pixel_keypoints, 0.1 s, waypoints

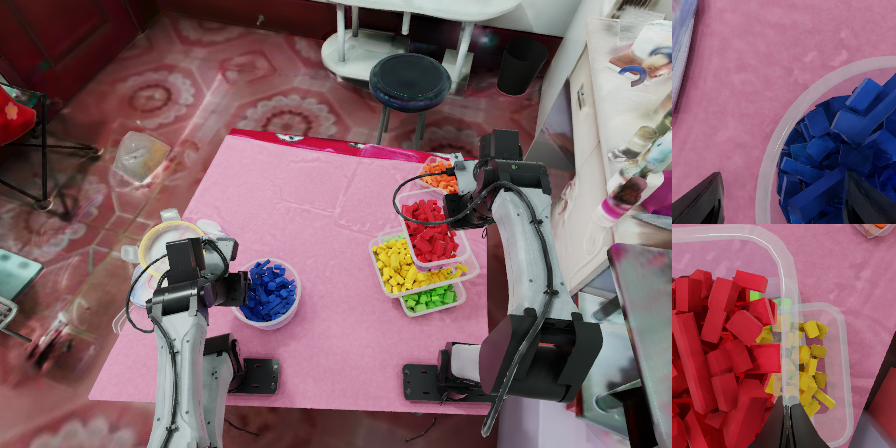R 244 -11 784, -8 20 98, 99 -12 11, 2. L -220 127 832, 14 2 99, 99 1 -14, 59. Camera 860, -2 -53 -85

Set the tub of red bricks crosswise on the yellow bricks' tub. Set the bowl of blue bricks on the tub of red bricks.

R650481492616502492623500492 L374603513418592511381591511
